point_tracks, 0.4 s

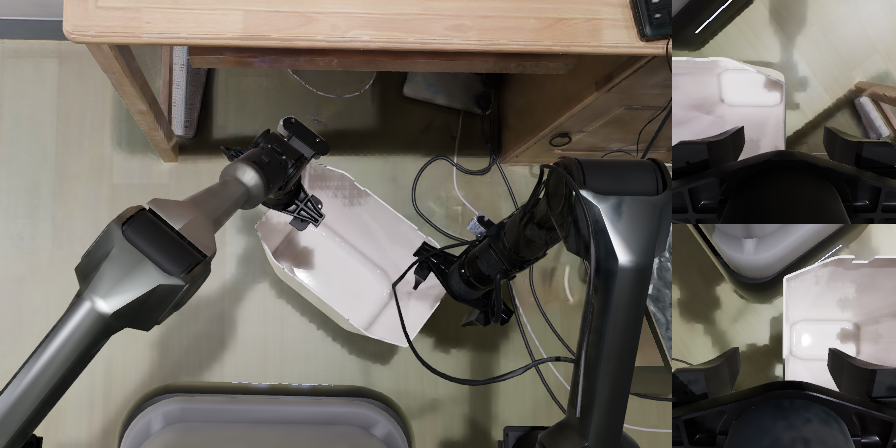R 164 117 1101, -28 42 86, -79 -61 4, 85. L -91 -40 1112, -7 17 98, -79 -61 5, 85. Camera 850, 8 -14 -99
0: (479.0, 272.5, 0.997)
1: (471.1, 322.0, 1.099)
2: (416.1, 279.6, 1.103)
10: (276.2, 179.8, 0.994)
11: (250.0, 177.0, 1.114)
12: (303.8, 218.5, 1.109)

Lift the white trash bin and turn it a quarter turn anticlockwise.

0: (472.4, 277.4, 1.014)
1: (461.7, 323.4, 1.116)
2: (413.6, 285.9, 1.119)
10: (277.2, 182.7, 1.011)
11: (254.2, 181.4, 1.131)
12: (301.4, 217.8, 1.127)
